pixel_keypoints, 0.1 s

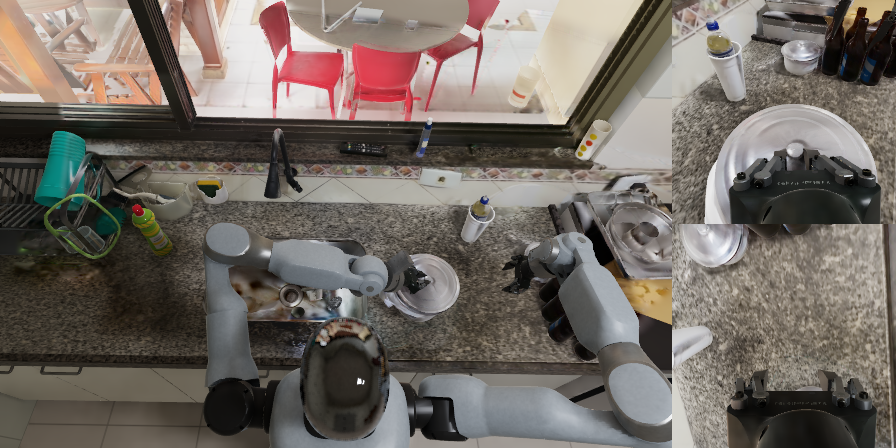R 493 163 1192, -11 34 94, -18 92 -35, 60. L 276 166 1233, 67 13 73, 41 76 -50, 21. Camera 1479, 2 -56 -83

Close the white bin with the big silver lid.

R690569500668561501667605499 L569581504592587508588579499
